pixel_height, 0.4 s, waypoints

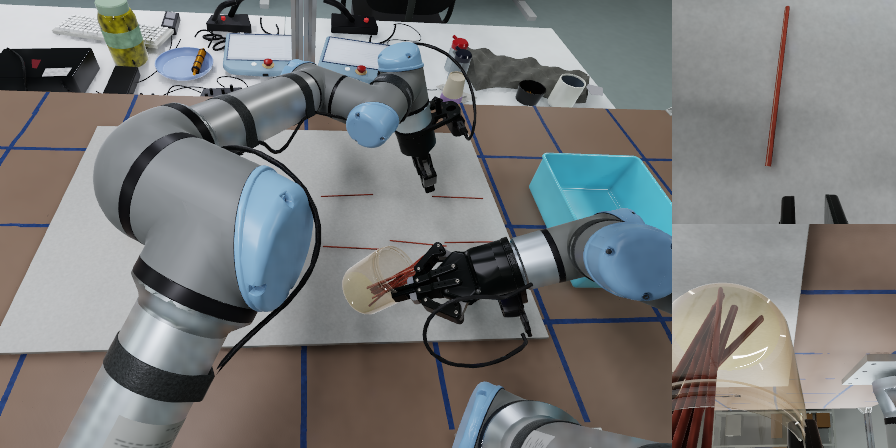R 138 543 293, -86 50 -6, 6 -1 -100, 4. L 254 641 627, 40 91 -8, 12 -14 -98, 18. Camera 711, 6 79 62, 100 -7 0

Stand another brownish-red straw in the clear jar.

R401294168500500500496 L433179068517512497499
